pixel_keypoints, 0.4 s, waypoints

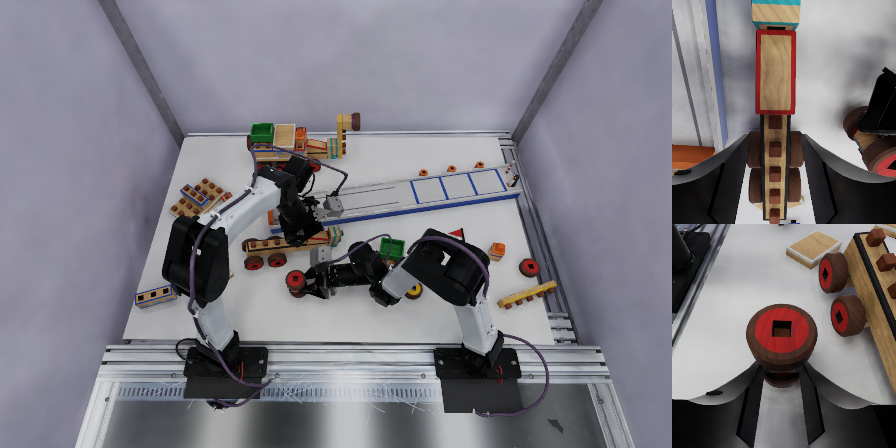R -86 157 969, -98 11 17, -1 -87 49, 31. L -103 31 999, 28 44 85, 27 81 -51, 49. Camera 960, -2 -51 -86

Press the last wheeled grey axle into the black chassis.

R512583501467594509468584494 L446492523466540519460505522
